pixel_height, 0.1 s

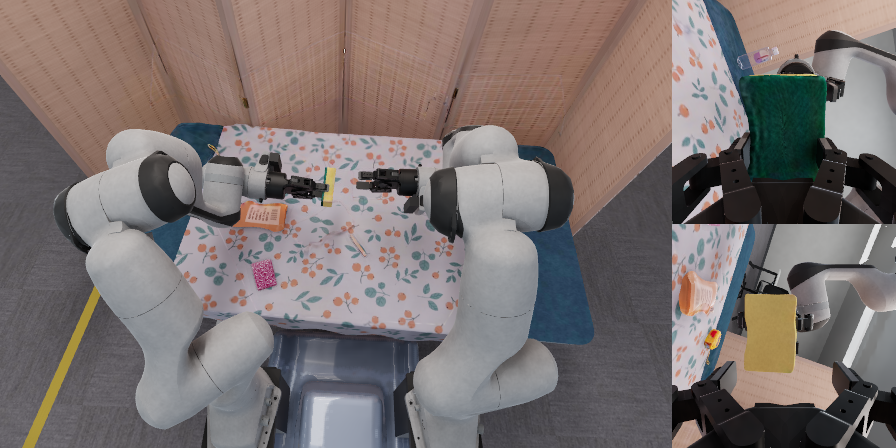R 64 881 660, -100 -2 3, 1 -94 -34, 85. L -36 905 642, 99 8 -9, 5 -95 -32, 53. Camera 1105, 0 86 51, 100 0 0

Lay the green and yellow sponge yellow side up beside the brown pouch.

R356179230500503498500 L324188220503497492477
